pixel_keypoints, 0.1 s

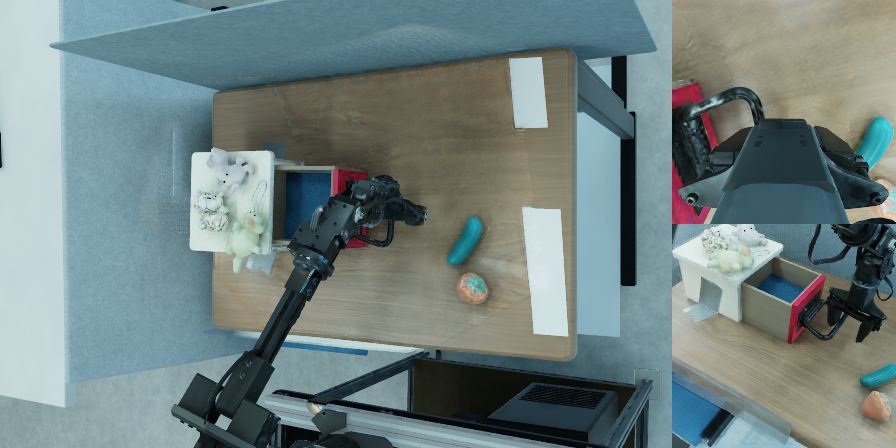R 89 -18 951, 49 -1 87, 86 20 -48, 46. Camera 913, -50 0 -87

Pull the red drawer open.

R515481493538475493577489495
